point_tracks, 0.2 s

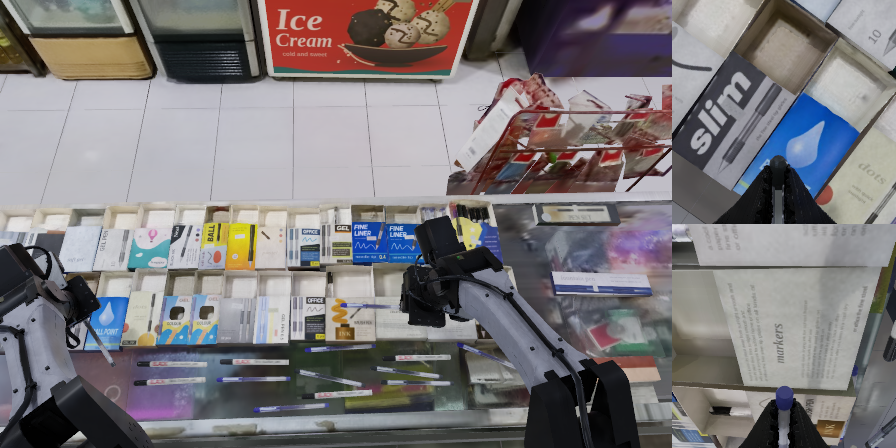R 132 155 882, -28 37 89, -4 92 -40, 8. L -468 151 846, -25 16 95, 80 -52 30, 8. Camera 934, 1 -48 -88
0: (435.8, 290.9, 0.776)
1: (405.9, 299.5, 0.888)
2: (406.1, 314.0, 0.877)
10: (54.5, 308.5, 0.731)
11: (83.4, 303.5, 0.850)
12: (68.5, 312.4, 0.842)

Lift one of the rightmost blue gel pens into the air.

0: (412.6, 272.5, 0.783)
1: (386.1, 281.3, 0.895)
2: (386.4, 291.7, 0.889)
10: (45.1, 289.3, 0.731)
11: (75.1, 278.1, 0.850)
12: (63.9, 282.8, 0.845)
